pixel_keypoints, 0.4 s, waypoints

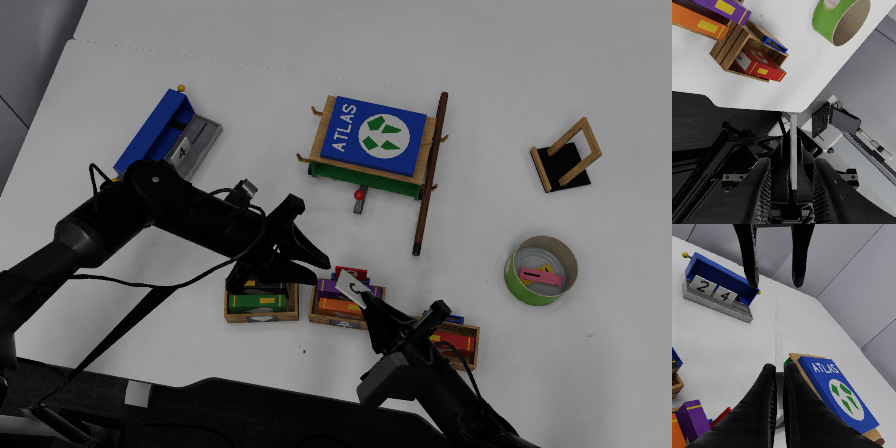R 40 98 757, -59 -70 40, 59 -71 -39, 2. L -28 53 742, 80 40 45, 57 -72 -39, 22. Camera 944, 0 -38 -92

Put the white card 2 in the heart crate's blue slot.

R601691520545587539556576548 L371436578448488607422506611
